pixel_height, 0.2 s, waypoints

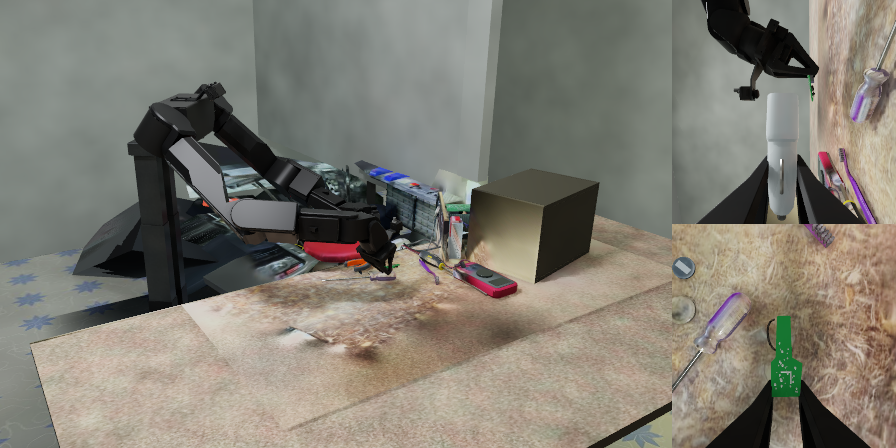R 138 716 1587, 36 89 28, 65 -2 -76, 19. L 122 674 1790, 25 -4 -97, 6 100 -3, 18. Camera 793, 0 34 94, 100 0 0

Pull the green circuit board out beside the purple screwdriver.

R388280047497505505481 L376230119500500500494
